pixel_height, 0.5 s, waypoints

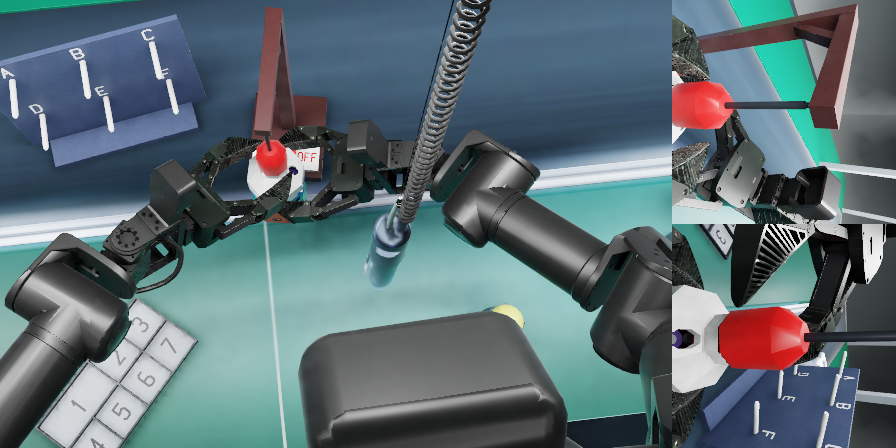R -105 1062 392, -94 34 7, 8 0 100, 80. L -83 988 390, 69 33 65, 69 0 -73, 58. Camera 1217, 0 96 29, 100 0 0

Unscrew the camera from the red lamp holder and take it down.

R265177155500489500486 L274159229500540501501
